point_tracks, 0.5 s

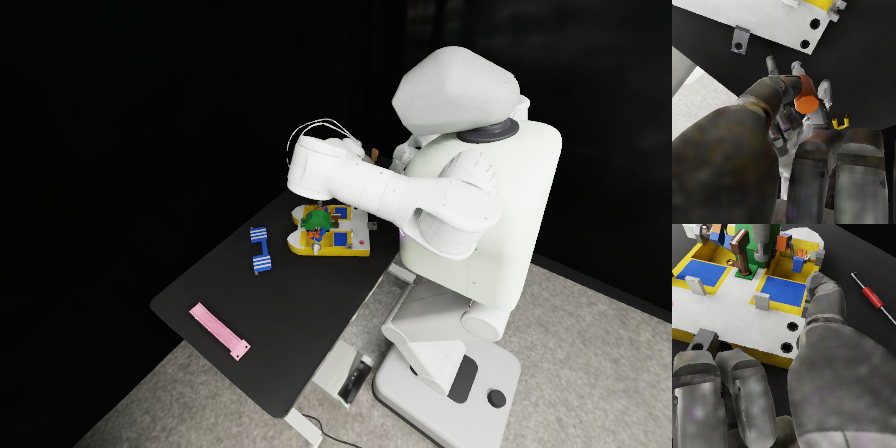R 135 -102 1191, -91 37 -16, -35 -93 -13, 91, tips -62 -46 199, -62 -157 197, -24 -79 96, -4 -83 91, 16 -88 80. L 91 -151 1123, -10 56 82, 41 -73 54, 15, tips -41 82 194, -42 105 194, -25 76 100, -5 79 94, 14 83 85. Camera 935, 0 -67 -74
0: (397.0, 187.4, 1.210)
1: (375.0, 211.3, 1.199)
2: (365.4, 184.8, 1.184)
3: (-0.062, -0.046, 0.199)
4: (-0.062, -0.157, 0.197)
5: (-0.024, -0.079, 0.096)
6: (-0.004, -0.083, 0.091)
7: (0.016, -0.088, 0.080)
10: (366.0, 159.9, 1.024)
11: (362.1, 180.3, 1.133)
12: (358.5, 186.6, 1.113)
13: (-0.041, 0.082, 0.194)
14: (-0.042, 0.105, 0.194)
15: (-0.025, 0.076, 0.100)
16: (-0.005, 0.079, 0.094)
17: (0.014, 0.083, 0.085)

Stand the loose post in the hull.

0: (396.8, 186.6, 1.216)
1: (377.3, 212.8, 1.206)
2: (365.4, 186.8, 1.186)
3: (-0.062, -0.047, 0.199)
10: (371.6, 167.9, 1.025)
11: (365.8, 188.6, 1.130)
12: (363.4, 192.0, 1.119)
